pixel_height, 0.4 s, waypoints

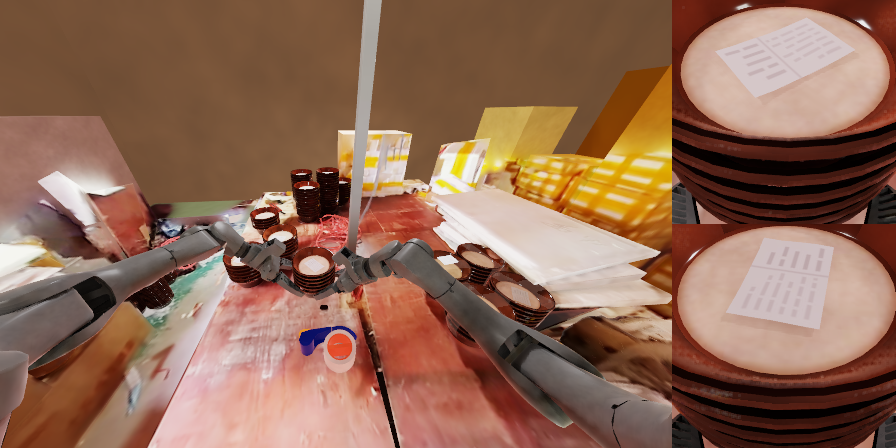R -34 576 506, -58 73 36, 53 0 85, 119. L -136 573 525, 68 72 12, 18 0 -98, 120. Base. Camera 643, 0 51 86, 100 0 0

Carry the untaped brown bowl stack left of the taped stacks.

R325284088500513500499 L301277090500514500499 B500500500
